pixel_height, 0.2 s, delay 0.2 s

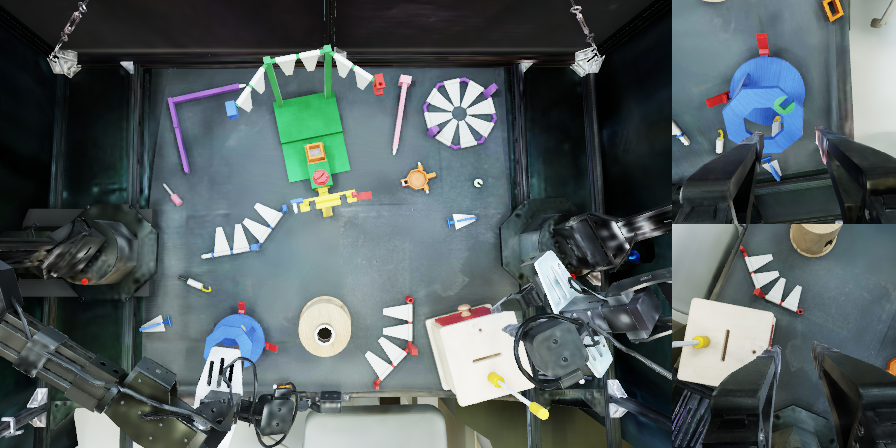R 252 558 -85, -47 85 -24, -45 0 89, 24. L -168 692 -201, 0 100 1, -13 1 -99, 41. Camera 857, 2 100 9, 100 -2 0

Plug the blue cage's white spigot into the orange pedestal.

R504318300500500500501 L222376159499501500499
